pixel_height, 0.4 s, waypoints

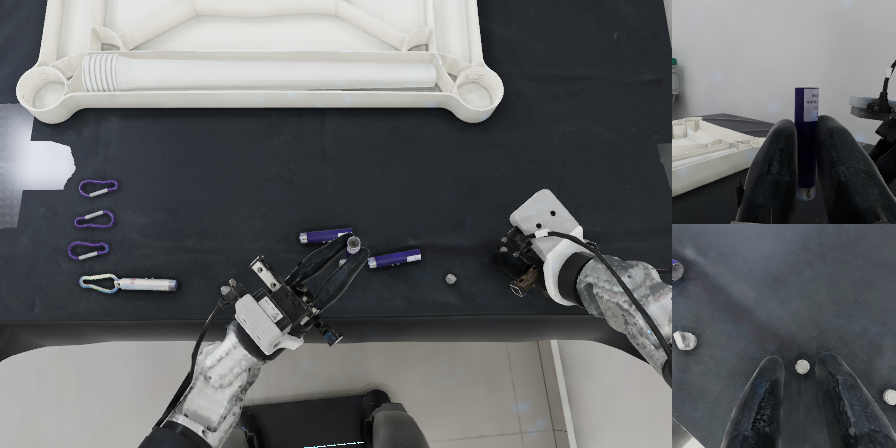R 221 698 160, -39 81 44, 75 1 66, 18. L 27 586 131, 70 -36 62, 66 -1 -75, 11. Camera 719, 3 96 26, 100 -3 0

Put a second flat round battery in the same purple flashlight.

R511253013499501499501 L348253134500500500489
